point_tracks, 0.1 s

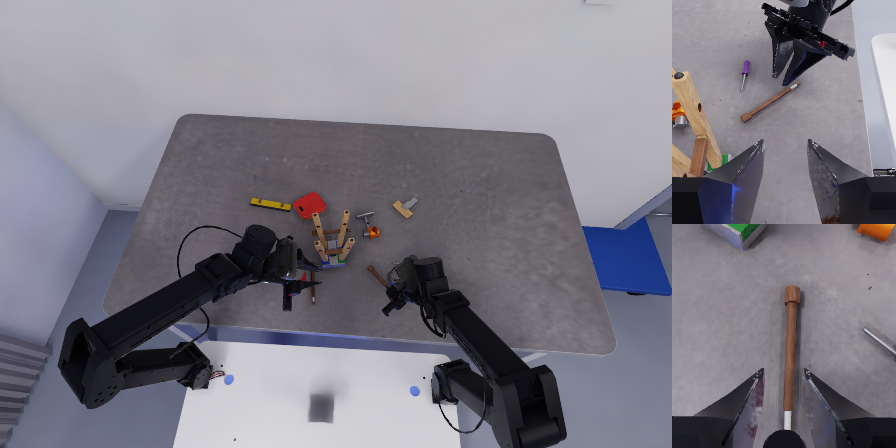R 149 165 974, -43 -2 90, 75 -56 34, 24. L -45 124 852, 83 20 52, 3 92 -39, 28. Camera 973, 0 -50 -86
0: (420.0, 294.1, 0.866)
1: (385.7, 290.5, 0.966)
2: (397.3, 280.3, 0.982)
10: (269.6, 269.9, 0.789)
11: (316.8, 286.9, 0.842)
12: (316.7, 266.9, 0.861)

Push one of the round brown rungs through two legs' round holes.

0: (418.9, 293.7, 0.870)
1: (385.3, 287.9, 0.972)
2: (396.6, 278.5, 0.985)
10: (271.9, 270.5, 0.783)
11: (319.3, 287.2, 0.837)
12: (319.0, 267.0, 0.856)
